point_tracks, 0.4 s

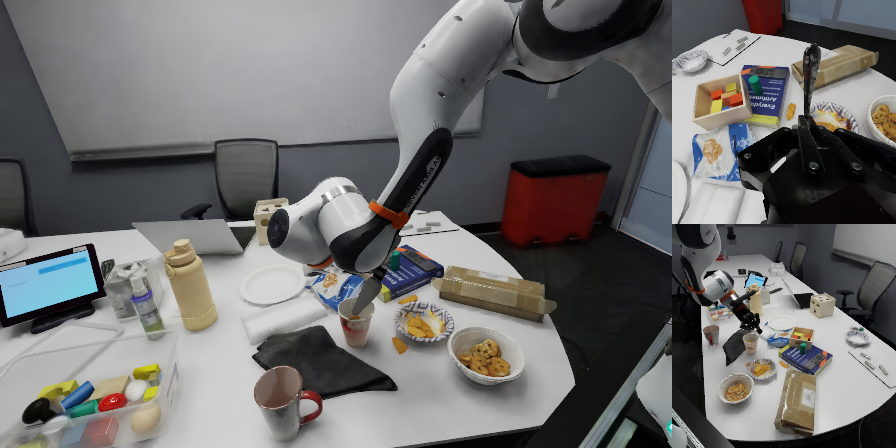R 111 110 805, 62 30 73, 63 37 -68, 7. Camera 630, -7 -90 -42
0: (352.9, 258.1, 0.717)
1: (377.4, 266.4, 0.814)
2: (385.2, 271.4, 0.795)

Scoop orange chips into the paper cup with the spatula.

0: (354.8, 248.2, 0.715)
1: (381.7, 257.8, 0.807)
2: (387.6, 261.3, 0.793)
